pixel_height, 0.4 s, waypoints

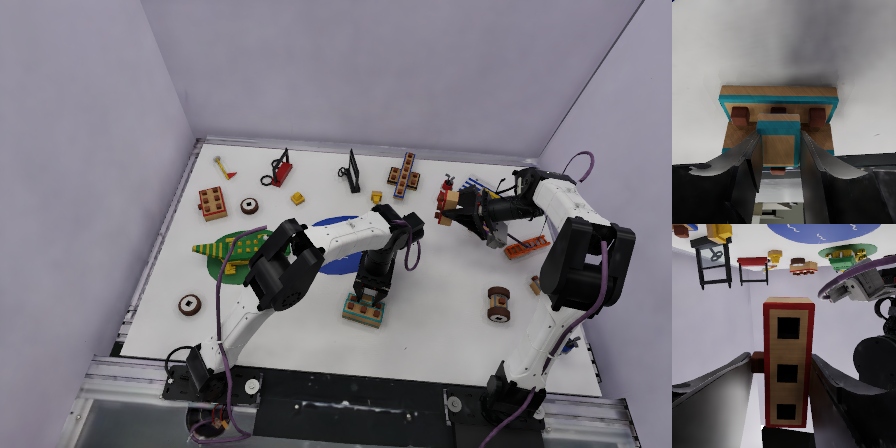R 301 711 536, -78 59 21, -30 -6 -95, 42. L 100 838 348, -5 99 -11, 95 1 -30, 31. Camera 882, 2 83 56, 100 -3 0

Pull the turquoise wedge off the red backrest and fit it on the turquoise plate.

R450207171500500500458 L366300031500501502469
